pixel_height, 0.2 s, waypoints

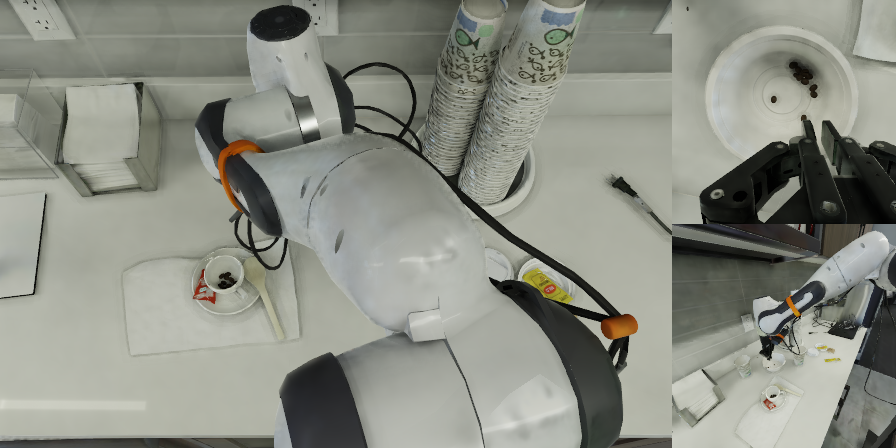R -68 797 484, 1 100 0, -96 1 -29, 14. Camera 893, -1 89 45, 100 1 0

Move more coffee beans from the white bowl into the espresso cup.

R307170089500496501501
